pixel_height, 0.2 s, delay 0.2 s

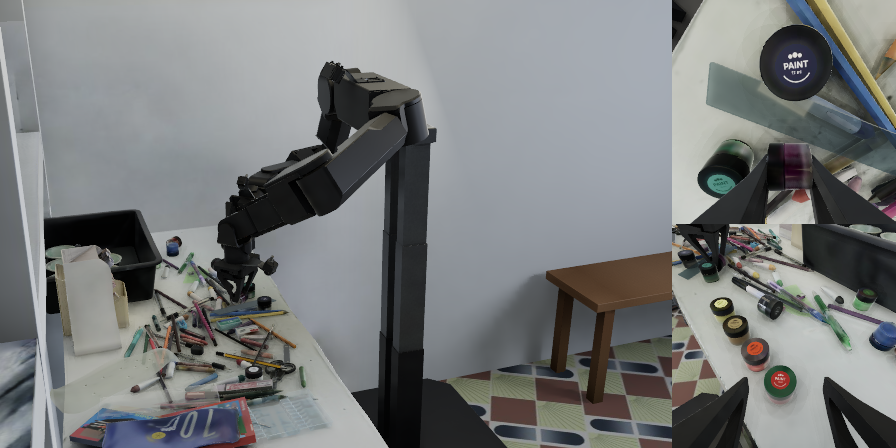R -273 740 1998, -31 44 -84, -94 -4 33, 59. L -229 782 1654, 0 100 0, -46 0 -89, 29. Base. Camera 806, 0 34 94, 100 0 0

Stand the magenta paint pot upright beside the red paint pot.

R239221089486488516502 L234280068502496500489 B500500500
